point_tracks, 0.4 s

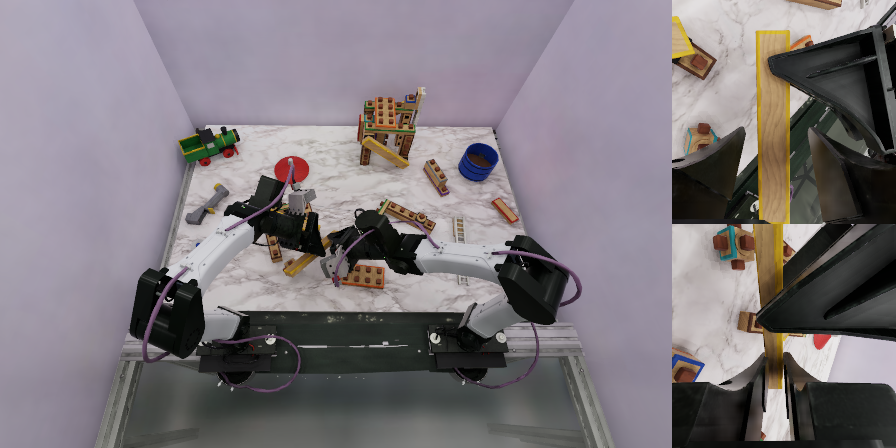R -11 46 906, -81 5 58, -34 -85 -41, 16. L -59 65 878, 70 23 68, 68 9 -73, 66. Camera 939, 2 -48 -87
0: (370.5, 239.9, 0.837)
1: (334.2, 246.4, 0.914)
2: (329.6, 235.6, 0.899)
10: (275.9, 239.9, 0.797)
11: (324.1, 251.1, 0.847)
12: (303.6, 246.5, 0.909)

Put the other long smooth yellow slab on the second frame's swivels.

0: (370.5, 239.9, 0.837)
1: (333.2, 244.1, 0.910)
2: (330.6, 238.0, 0.902)
10: (276.3, 240.1, 0.799)
11: (324.0, 251.5, 0.850)
12: (303.7, 247.0, 0.912)
